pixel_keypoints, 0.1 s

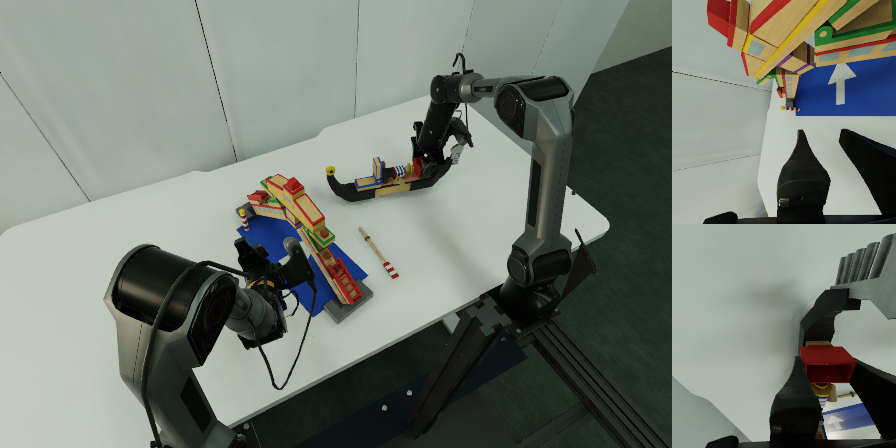R 221 -149 1044, -10 63 77, 23 76 -60, 52. L -147 70 812, -17 -35 92, 41 83 39, 45. Camera 804, 0 -63 -78

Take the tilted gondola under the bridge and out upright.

R598365510582414496586426520 L428602505436580505420541508
